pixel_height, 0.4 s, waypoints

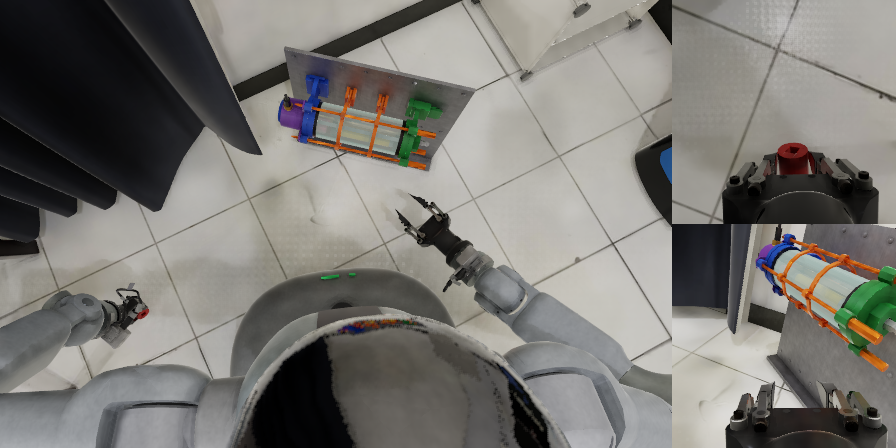R 163 1013 239, -57 41 71, 69 -23 69, 47. L -510 1166 -18, -1 100 4, -63 3 -77, 34. Camera 1268, 0 98 18, 100 0 0

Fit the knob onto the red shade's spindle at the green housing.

R375217265492501521502 L178293139476463467466
